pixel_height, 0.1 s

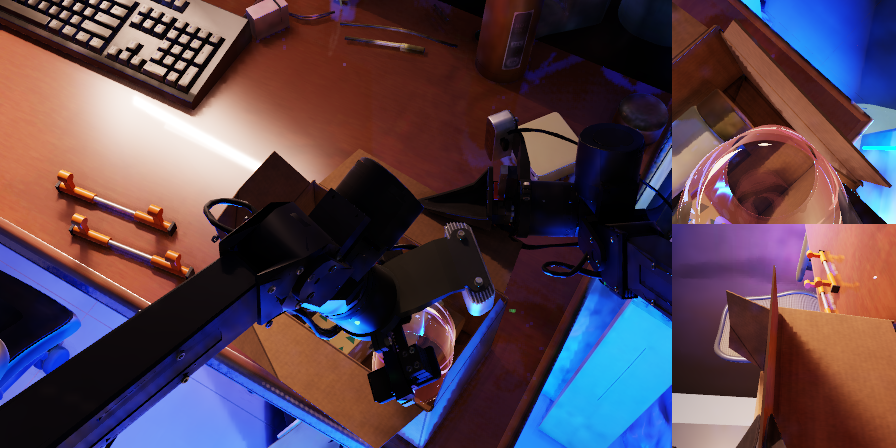R 87 744 470, -99 8 11, 10 99 13, 3. L 60 707 308, 48 87 9, 23 -3 -97, 74. Camera 874, -1 86 52, 100 2 0

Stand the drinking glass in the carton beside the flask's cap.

R430205130500500500497 L417344152500500498459
